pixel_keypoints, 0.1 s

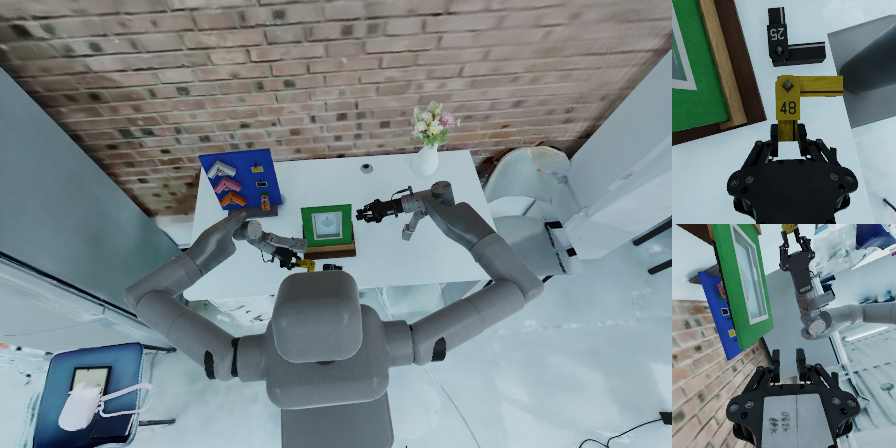R 80 -30 1095, -92 21 32, -11 66 -75, 18. L -143 135 1244, 53 45 72, -16 89 -43, 21. Camera 1220, -1 -47 -88

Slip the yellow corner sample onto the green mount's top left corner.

R562473500525479503525493497 L436541498462556502462549493
